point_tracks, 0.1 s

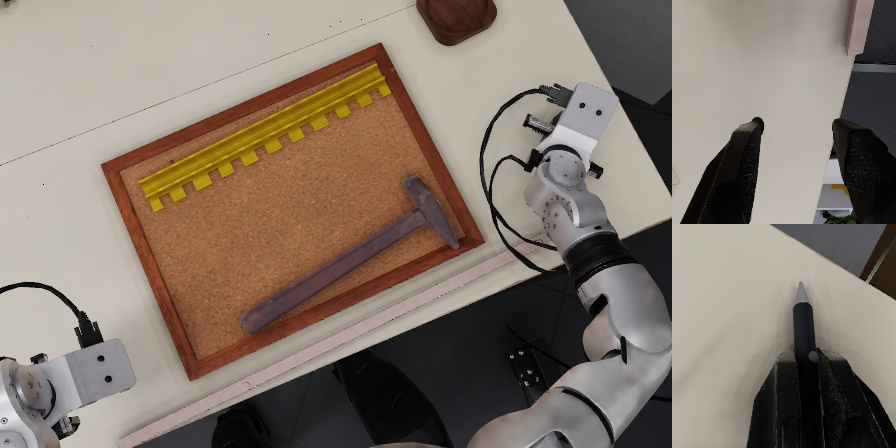R 303 -137 888, 34 -59 73, 91 41 -10, 12. L -286 186 711, -7 26 96, 42 88 -21, 40. Camera 850, 0 -21 -98
0: (559.3, 167.7, 0.800)
1: (557.5, 114.3, 0.890)
2: (580.6, 123.9, 0.887)
10: (19.1, 401.8, 0.595)
11: (71.9, 430.1, 0.705)
12: (52.4, 376.1, 0.717)

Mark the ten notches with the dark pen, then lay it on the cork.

0: (561.1, 164.2, 0.778)
1: (561.5, 112.7, 0.869)
2: (576.4, 118.5, 0.867)
10: (19.0, 401.9, 0.595)
11: (71.9, 430.3, 0.705)
12: (52.3, 376.1, 0.717)
